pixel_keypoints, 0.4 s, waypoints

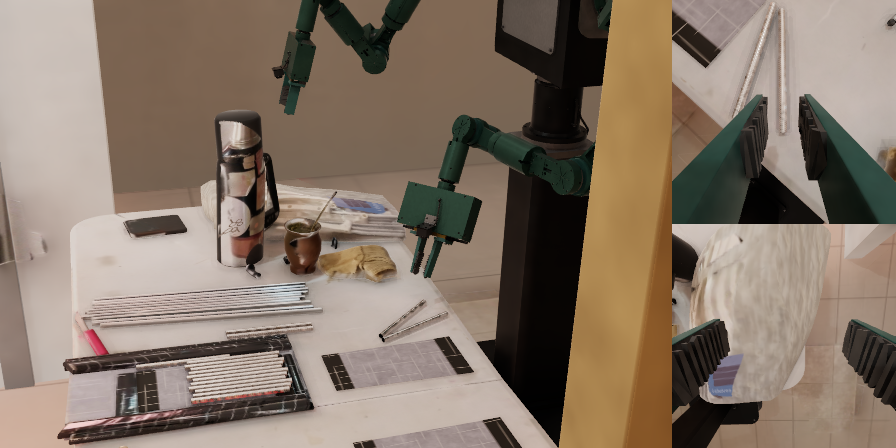R -119 -295 2253, -23 92 33, -20 -37 91, 80. L 173 90 1843, -29 96 -2, -82 -23 53, 21. Camera 915, 0 -91 -41

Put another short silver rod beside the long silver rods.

R462250501455329501449314501 L598530505574611505588618506
